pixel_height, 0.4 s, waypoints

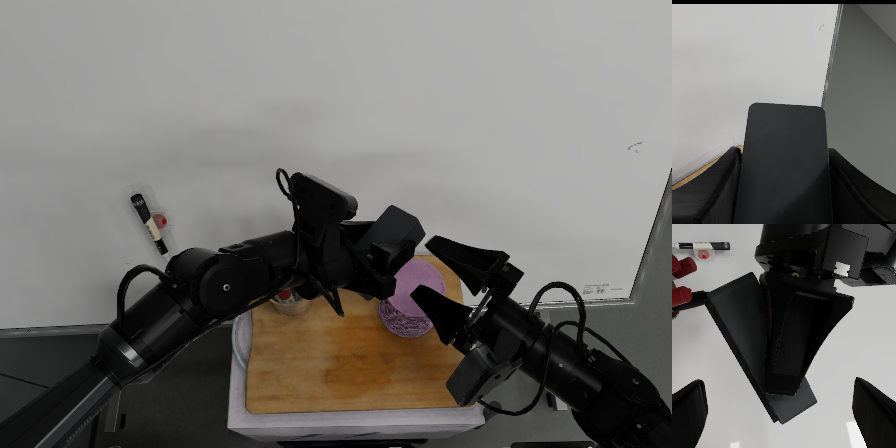R 95 556 200, -75 6 66, 16 -95 27, 77. L 49 568 245, 74 47 48, 66 -41 -63, 45. Camera 813, -2 90 43, 100 2 0

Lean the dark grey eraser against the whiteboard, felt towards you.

R424285267529480487499 L370220266494469473494
